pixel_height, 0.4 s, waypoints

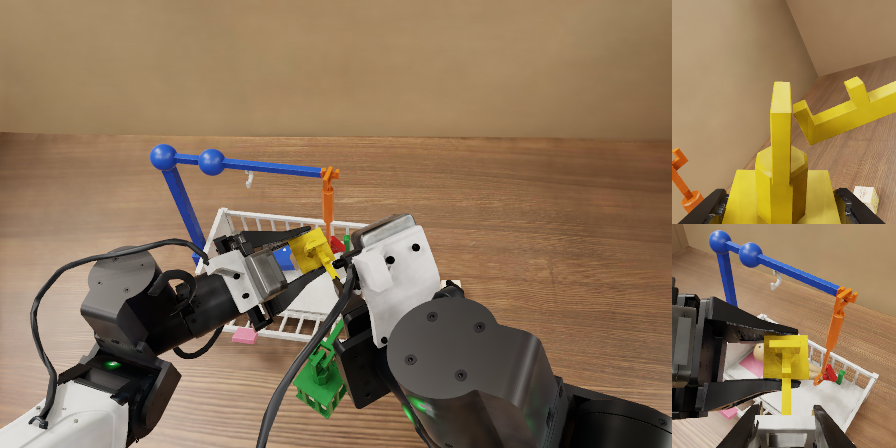R 2 370 215, -44 36 82, 88 -1 47, 22. L -44 444 299, 88 -1 48, 44 44 -78, 39. Camera 703, -3 80 61, 100 4 0

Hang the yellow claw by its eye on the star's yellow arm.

R353284333500500500489 L313261254497500499489
